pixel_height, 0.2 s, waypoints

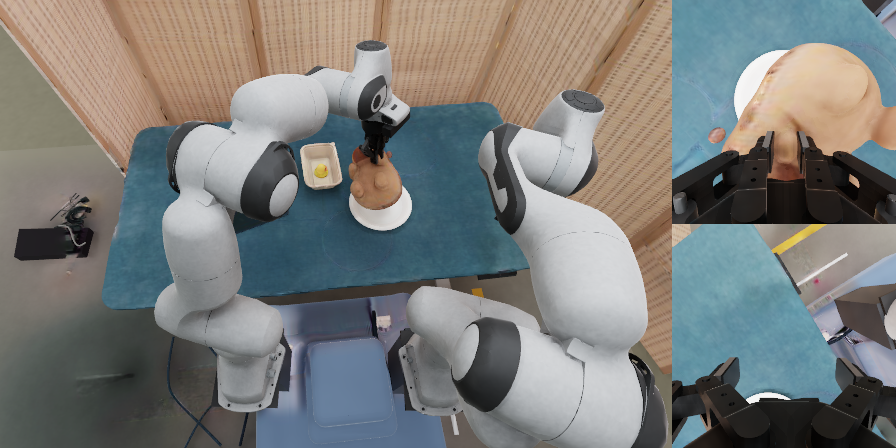R 415 779 486, 0 100 0, -44 0 -90, 85. L 125 862 701, 13 98 -14, -61 -3 -79, 20. Camera 1086, 1 88 48, 100 -1 0

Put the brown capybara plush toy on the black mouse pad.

R505204307500500500500 L353156225501497496480
